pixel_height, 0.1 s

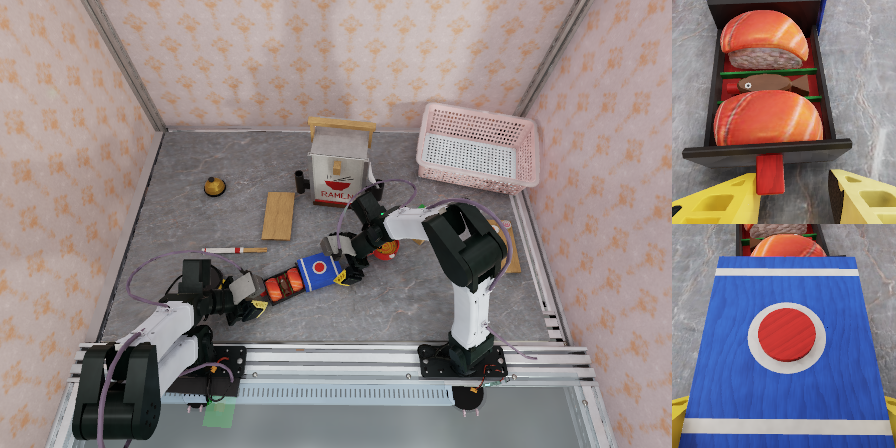R -3 912 405, -72 64 -26, -33 0 94, 78. L -187 917 317, 73 62 29, 40 -4 -92, 34. Camera 939, 1 86 50, 100 -1 0

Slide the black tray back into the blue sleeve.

R333266027500500500491 L260293023505498502499
